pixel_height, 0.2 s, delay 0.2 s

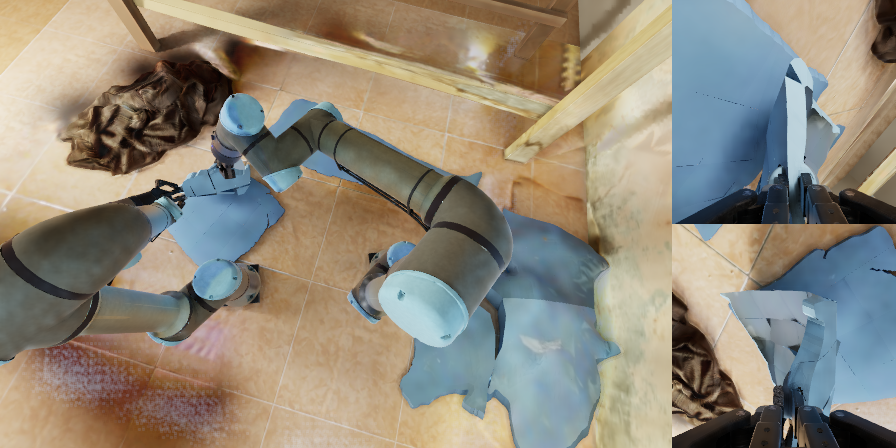R -299 671 398, -48 86 16, 26 32 -91, 9. L -469 848 391, 58 53 62, -20 -65 74, 11. Camera 980, 5 95 31, 100 -5 0

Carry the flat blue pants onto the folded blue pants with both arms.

R224172290499499500491 L192197112507502506489
